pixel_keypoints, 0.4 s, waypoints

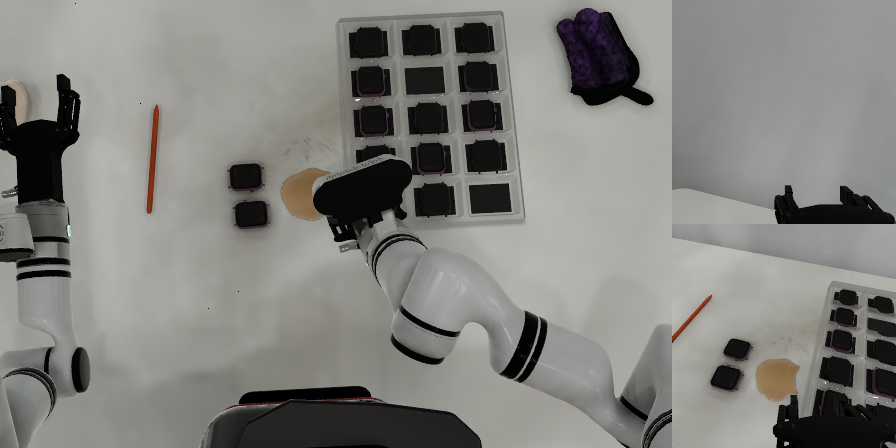R 28 -21 1008, -17 -29 94, 94 -34 7, 45. L -348 -152 952, -13 -96 24, 97 -17 -15, 62. Camera 1033, 0 -23 -97

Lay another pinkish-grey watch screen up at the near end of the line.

R551520501515476503564469500
